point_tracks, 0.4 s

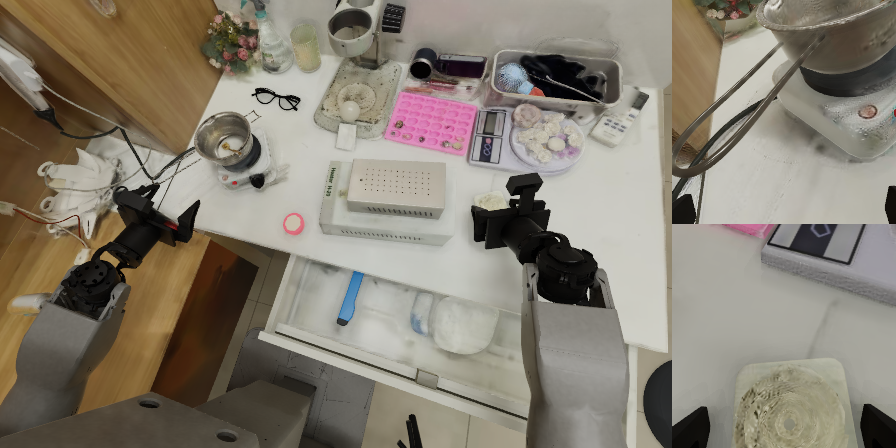R 320 -33 597, -1 -51 86, 99 -15 -8, 73. L -336 -57 619, 30 -75 59, 91 41 6, 90. Camera 613, -13 -31 -94
0: (527.0, 240.6, 0.494)
1: (470.2, 211.0, 0.601)
2: (517.3, 204.1, 0.593)
10: (136.0, 241.5, 0.548)
11: (200.4, 207.5, 0.622)
12: (151.3, 185.7, 0.615)

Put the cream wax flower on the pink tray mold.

0: (529.1, 240.4, 0.491)
1: (471.9, 210.5, 0.598)
2: (519.5, 203.4, 0.590)
10: (136.0, 241.5, 0.548)
11: (200.3, 207.5, 0.622)
12: (151.3, 185.8, 0.615)
